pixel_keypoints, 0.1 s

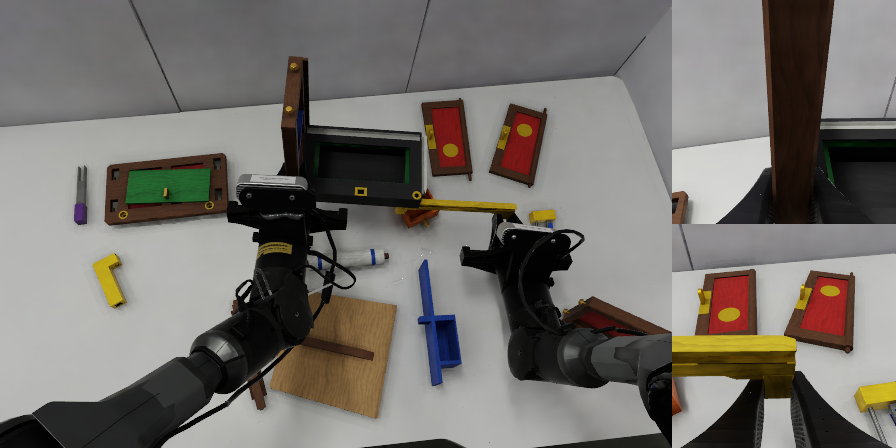R 245 -4 734, 3 -72 70, 100 5 2, 14. L -56 -65 660, 4 -76 64, 100 7 2, 16. Camera 760, 1 -37 -93

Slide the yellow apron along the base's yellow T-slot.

R681595498655496499669497498 L448535500465428500450426500
